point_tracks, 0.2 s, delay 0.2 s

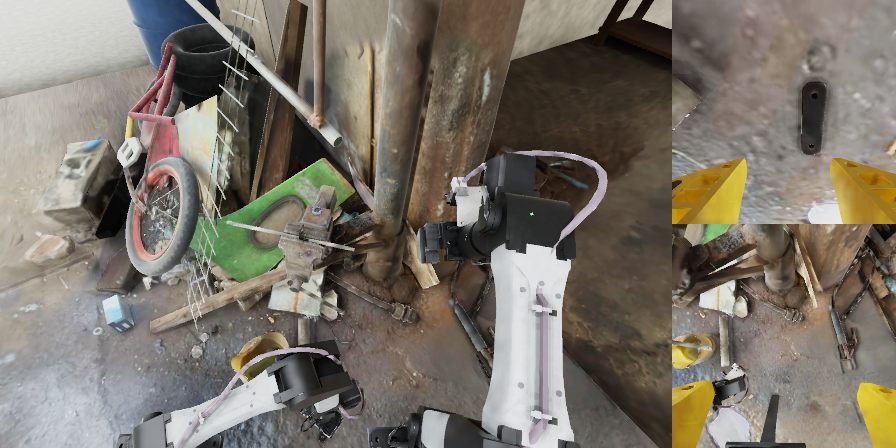R 215 43 609, -2 18 98, 100 -2 2, 94. L -42 573 993, -4 63 77, 82 47 -34, 55. Camera 1204, 1 -63 -77
0: (485.2, 238.5, 0.491)
1: (423.7, 248.3, 0.607)
2: (486.1, 247.0, 0.610)
10: (322.1, 409.6, 0.900)
11: (331.9, 426.5, 0.980)
12: (311.6, 409.7, 1.006)

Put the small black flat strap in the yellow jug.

10: (323.7, 411.4, 0.913)
11: (333.9, 428.0, 0.992)
12: (314.0, 411.6, 1.018)
